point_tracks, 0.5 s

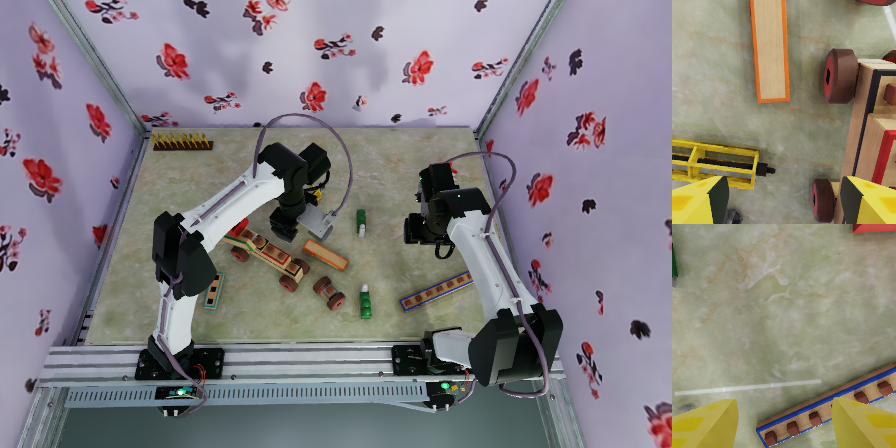R 210 30 848, 0 26 97, 100 3 -1, 48. L -95 5 873, 1 49 87, -50 76 -42, 58. Camera 912, 2 -48 -88
0: (437.2, 223.9, 0.732)
1: (409.3, 236.3, 0.848)
2: (437.6, 237.1, 0.847)
10: (291.5, 199.0, 0.768)
11: (288.7, 238.1, 0.857)
12: (306.1, 214.1, 0.889)

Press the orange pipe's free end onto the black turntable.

0: (437.3, 224.0, 0.732)
1: (409.4, 236.4, 0.848)
2: (437.6, 237.2, 0.847)
10: (320.7, 215.7, 0.801)
11: (317.4, 252.8, 0.887)
12: (331.9, 228.7, 0.920)
